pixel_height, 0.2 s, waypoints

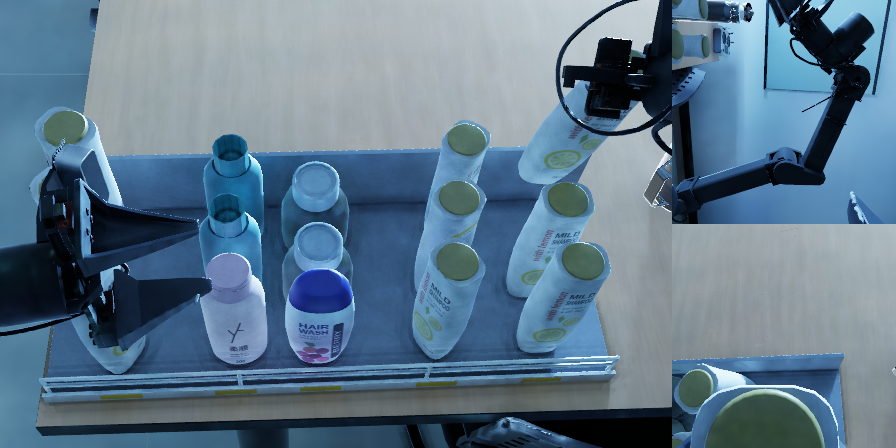R 270 561 493, -16 74 65, 98 18 4, 41. L -87 544 300, 98 -1 19, -1 -100 0, 84. Camera 872, 3 85 52, 100 -4 0

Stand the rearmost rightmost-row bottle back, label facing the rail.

R600082292501499491459 L187260328500500500501
